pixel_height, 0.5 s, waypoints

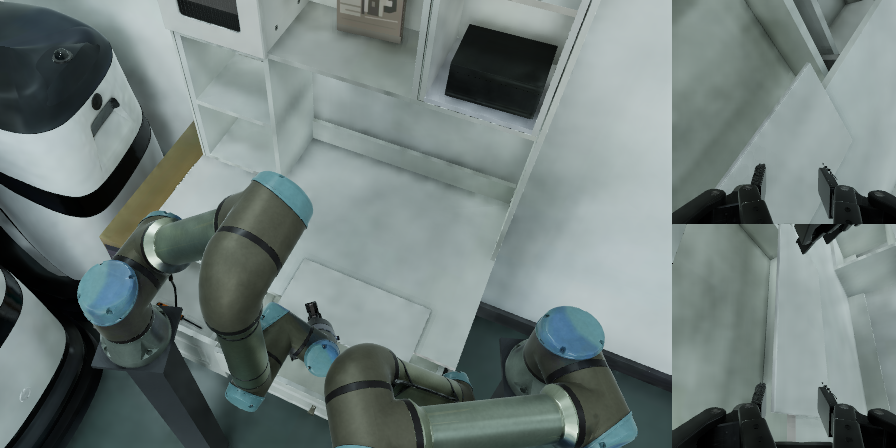R 153 1419 535, -15 47 87, 22 -84 49, 45. L -51 1407 700, -8 74 67, -26 -66 70, 46. Camera 1482, 0 81 58, 100 0 0

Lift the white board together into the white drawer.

R398382063500500500501 L301329034532545538501
